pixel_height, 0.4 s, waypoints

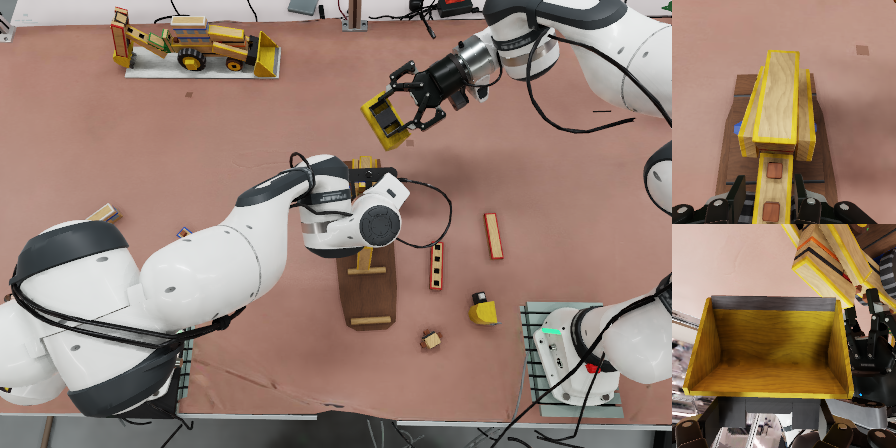R 97 767 503, -84 35 -41, 50 23 -83, 77. L 46 948 364, -3 89 46, 100 1 4, 44. Camera 1057, -2 95 31, 100 3 0

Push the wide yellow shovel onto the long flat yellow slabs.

R335120296467505522459 L364204109500500500501
